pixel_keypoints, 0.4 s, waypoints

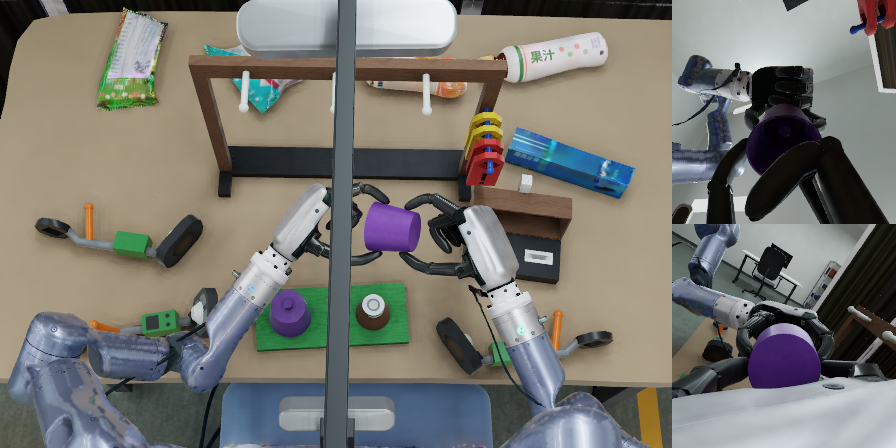R 96 10 1090, -99 -11 13, 9 -99 -14, 54, tips -13 84 139, -25 125 153, -27 73 96, -43 81 86, -57 79 69. L 54 5 1101, 92 14 -38, 12 -99 -7, 62, tips 25 77 135, 44 127 148, 37 72 86, 53 78 76, 67 77 62. Camera 1278, 0 -38 -93

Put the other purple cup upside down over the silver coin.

R664527500570544499575478501m500500500 L460489500546446499536566500t502493505i499511500
